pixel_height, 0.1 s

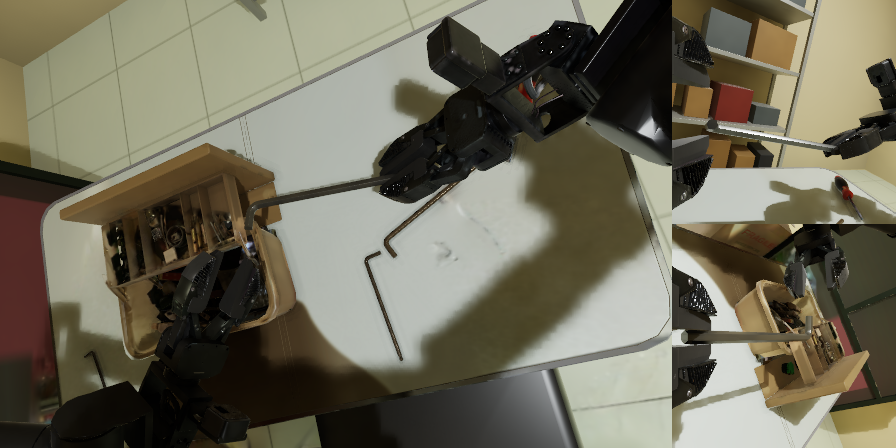R -153 553 135, -87 41 -27, -12 34 93, 13. L -367 508 29, 39 8 92, 18 97 -16, 44. Camera 727, -38 92 13, 92 38 0

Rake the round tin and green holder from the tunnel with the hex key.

R395159128520498497487 L197265215480477467501
